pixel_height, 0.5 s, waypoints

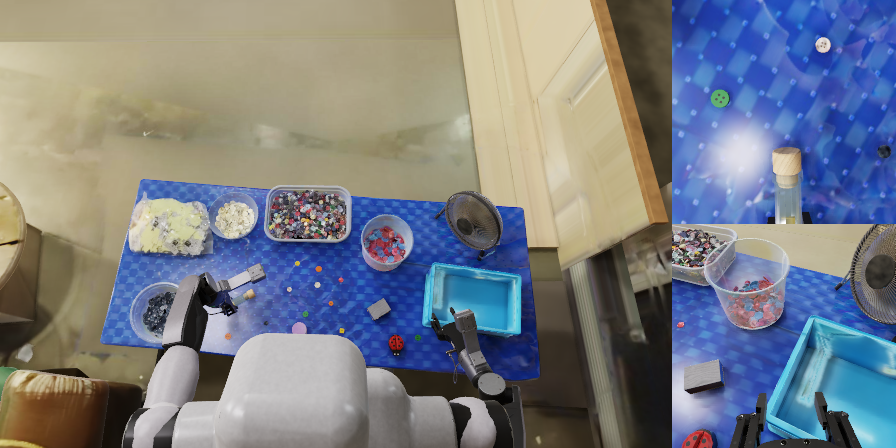R 308 1263 197, -22 61 76, 96 0 28, 45. L -302 1398 254, 10 99 6, 48 0 -88, 25. Camera 1419, 1 94 34, 100 -1 0

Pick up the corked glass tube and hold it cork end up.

R444316156500500500497 L232303025500500500475
